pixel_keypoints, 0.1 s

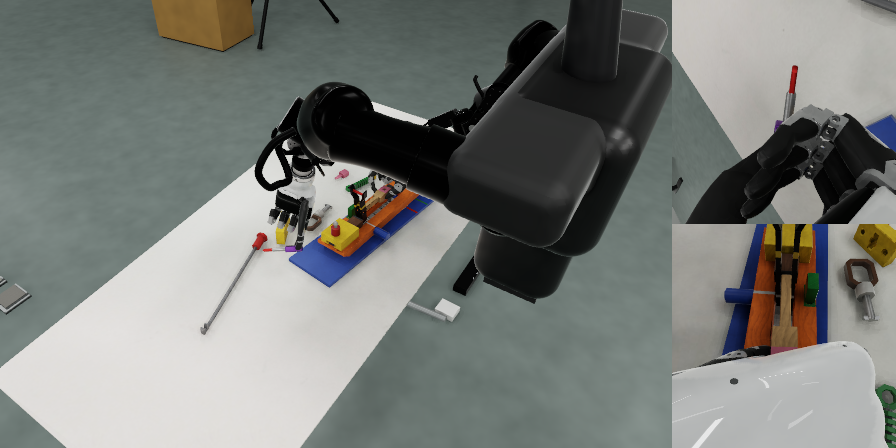R 110 -68 1288, -42 91 3, -82 -39 43, 21, tips -36 125 220, -31 162 204, -40 120 158, -60 125 150, -80 130 142. L -79 49 1085, 9 99 6, -11 -5 99, 19, tips 36 127 221, 32 163 207, 41 123 159, 61 128 151, 82 134 144. Camera 841, 0 -76 -65

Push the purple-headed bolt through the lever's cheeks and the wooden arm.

R568393495549462499542458493t500500500i500500500l500500500 L456449500461535491462536509t500500500
